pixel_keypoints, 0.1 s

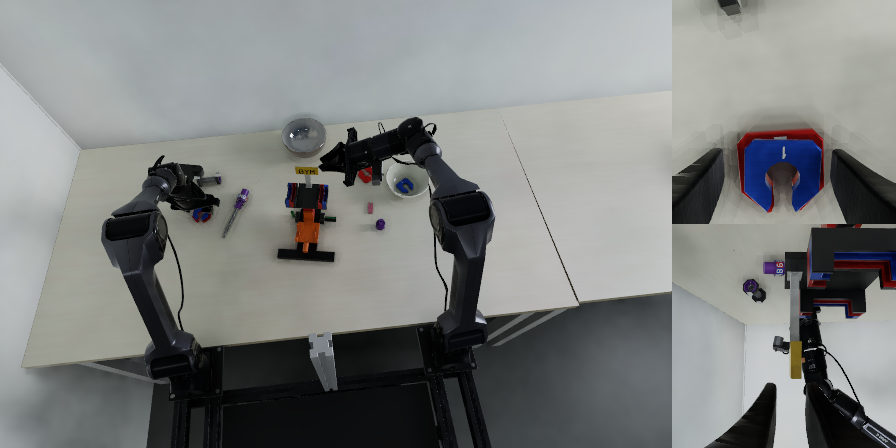R -25 -150 957, -86 19 47, -7 87 -48, 16. L -406 -46 1134, 3 31 95, 99 9 -6, 64. Camera 998, -1 -47 -88

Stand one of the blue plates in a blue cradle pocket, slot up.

R533391500491404498490417502 L349455503380480502350476503
